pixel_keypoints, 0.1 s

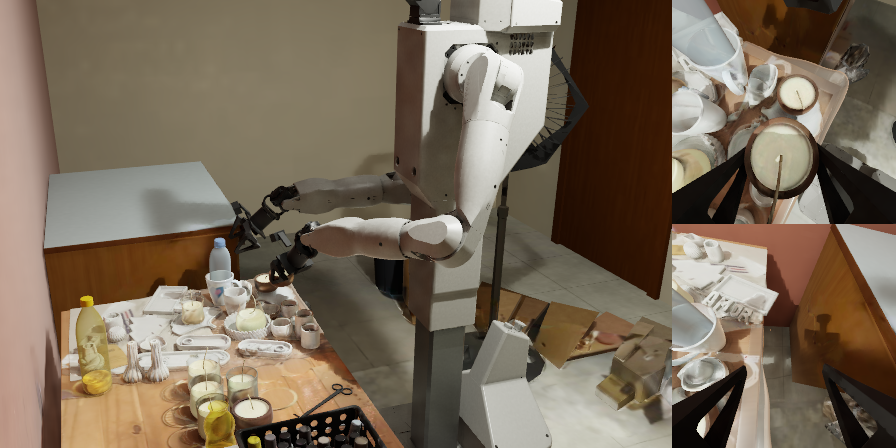R -321 60 2246, -74 66 9, -31 -46 83, 89. L -160 155 2087, -49 58 65, 65 -26 71, 71. Base. Camera 958, 0 -94 -34

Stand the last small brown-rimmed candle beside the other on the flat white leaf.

R428491500403540502397517498 L466547508454577501442584515 B500500500
